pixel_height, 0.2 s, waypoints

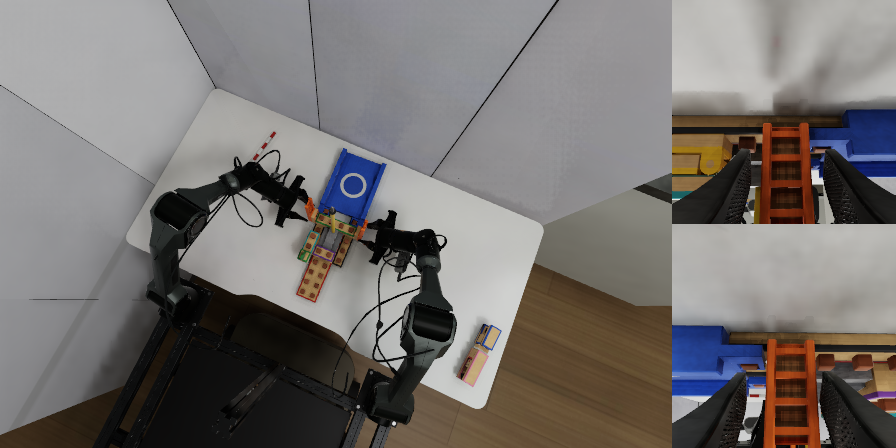R 88 1097 219, -64 72 27, -38 0 -92, 44. L -93 1099 291, 63 73 -26, 39 0 92, 44. Camera 1151, 0 97 22, 100 0 0

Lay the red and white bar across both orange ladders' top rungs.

R376236106499500501501 L274199084524510519501
